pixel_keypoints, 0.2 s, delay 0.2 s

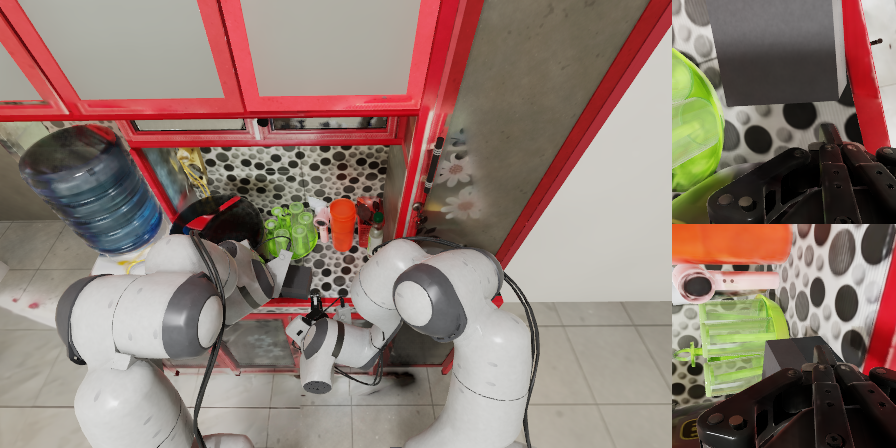R -62 227 1131, -5 -48 87, 8 87 49, 0. L -213 197 1148, 16 37 91, -28 91 -32, 0. Camera 1075, -1 -63 -78

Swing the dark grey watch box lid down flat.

R480642512479597509480604509
